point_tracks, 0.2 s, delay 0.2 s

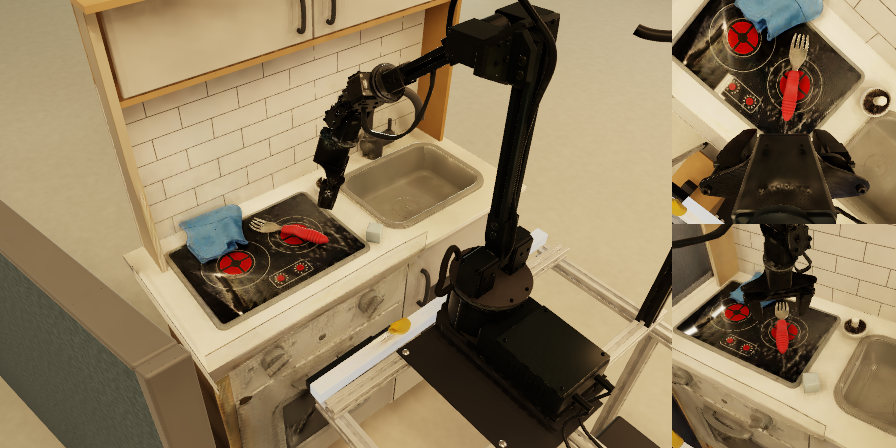R -8 -52 887, -24 70 67, 19 -64 74, 56. Camera 660, 0 -75 -66
0: (350.7, 124.1, 0.807)
1: (325.2, 205.3, 0.859)
2: (335.1, 174.8, 0.916)

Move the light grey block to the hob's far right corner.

0: (364.6, 132.0, 0.827)
1: (346.8, 212.7, 0.880)
2: (356.1, 182.4, 0.936)
